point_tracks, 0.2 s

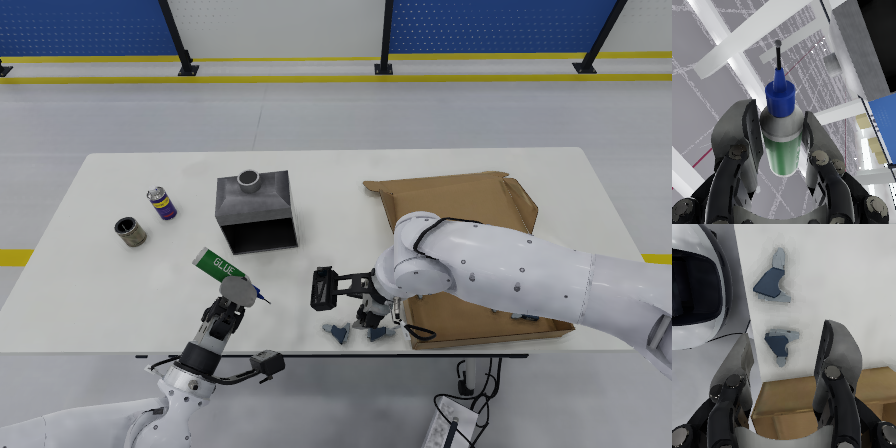R 43 169 713, -32 54 78, 6 -81 58, 54. L -163 101 622, 37 -84 40, -47 21 86, 34. Camera 774, -2 -58 -81
0: (384.7, 286.4, 0.619)
1: (357.7, 330.3, 0.691)
2: (358.7, 293.9, 0.735)
10: (203.1, 353.5, 0.574)
11: (235.8, 285.0, 0.646)
12: (243.6, 282.7, 0.599)

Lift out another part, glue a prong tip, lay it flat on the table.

0: (402.4, 273.3, 0.629)
1: (375.1, 319.3, 0.699)
2: (373.1, 283.2, 0.744)
10: (203.2, 353.6, 0.574)
11: (238.2, 284.4, 0.631)
12: (241.0, 283.5, 0.614)
